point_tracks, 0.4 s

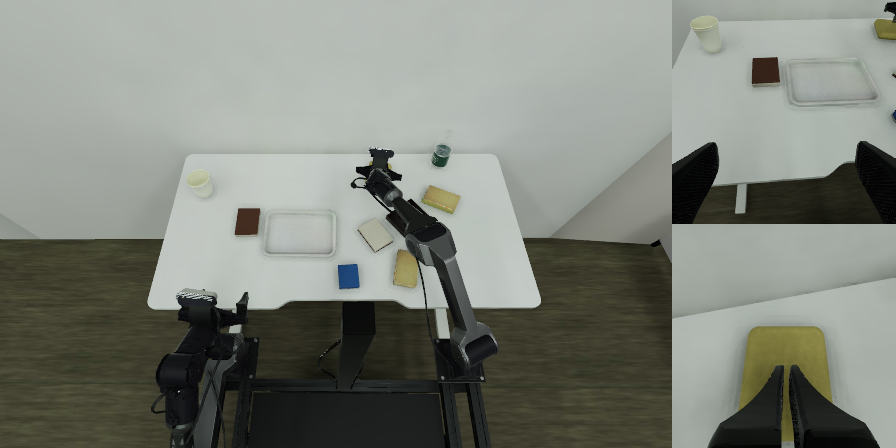R 152 -192 1228, 15 -30 94, 98 20 -9, 4. L -269 173 836, 8 -43 90, 100 4 -6, 100. Camera 1033, 1 -50 -87
0: (378.1, 175.5, 1.115)
1: (375.8, 169.0, 1.229)
2: (382.5, 170.3, 1.227)
10: (203.2, 331.6, 0.728)
11: (248.6, 297.5, 0.832)
12: (199.9, 294.9, 0.840)

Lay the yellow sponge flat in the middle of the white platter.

0: (377.4, 176.7, 1.121)
1: (375.9, 170.1, 1.235)
2: (382.4, 171.3, 1.233)
